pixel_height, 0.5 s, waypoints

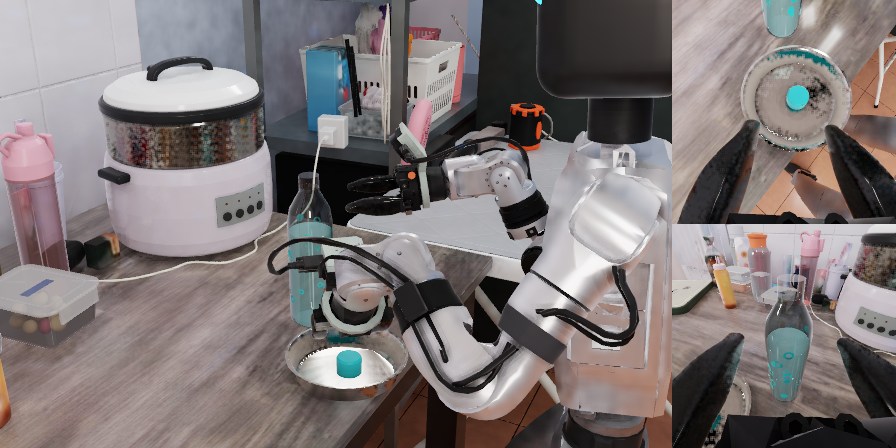R 24 389 1032, -99 16 1, 1 1 100, 77. L 7 488 822, -10 76 64, 99 -1 17, 55. Camera 597, 0 39 92, 100 1 0

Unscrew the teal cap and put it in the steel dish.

R356198206500501498501 L342329117503500500501
